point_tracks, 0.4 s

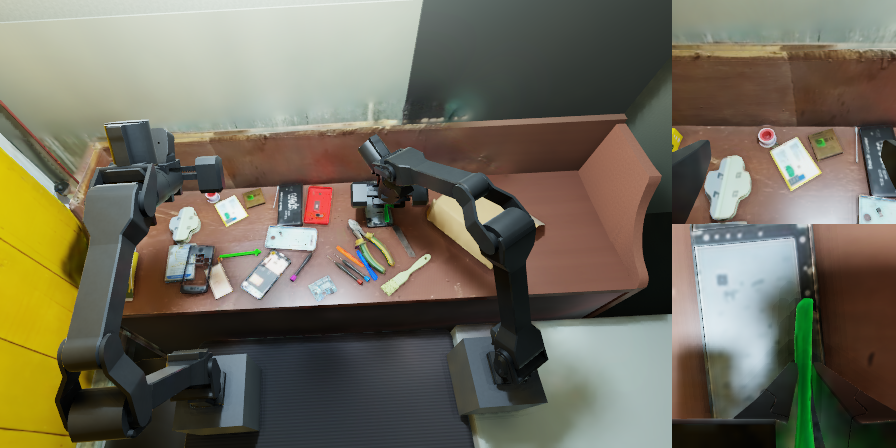R 131 -55 996, 3 23 97, 100 -1 -2, 6. L -295 -105 728, -5 -34 94, 100 -6 4, 86. Camera 854, -2 -52 -85
0: (391.1, 188.6, 0.879)
1: (381.0, 203.2, 0.996)
2: (390.8, 203.1, 0.995)
10: (157.5, 184.3, 0.615)
11: (209.8, 167.7, 0.729)
12: (153.8, 170.6, 0.726)

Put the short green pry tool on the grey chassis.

0: (390.6, 190.7, 0.885)
1: (381.5, 205.0, 1.002)
2: (389.1, 204.8, 1.001)
